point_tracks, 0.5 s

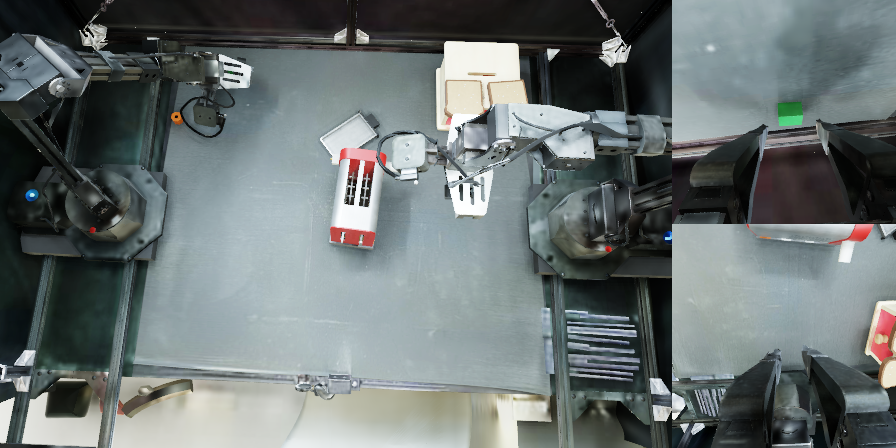R 186 -57 818, -8 26 96, 5 -96 26, 17. L -234 -347 1132, 9 -27 96, -98 -18 4, 43. Camera 1035, -1 -26 -97
0: (478.3, 160.2, 0.702)
1: (452.3, 199.3, 0.813)
2: (452.1, 177.5, 0.822)
10: (213.0, 65.5, 1.017)
11: (216.5, 64.8, 1.133)
12: (244.2, 69.5, 1.131)

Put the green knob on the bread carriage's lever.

0: (478.2, 160.1, 0.702)
1: (452.3, 199.2, 0.813)
2: (452.1, 177.8, 0.822)
10: (213.0, 66.3, 1.021)
11: (216.2, 66.0, 1.137)
12: (244.3, 70.5, 1.135)
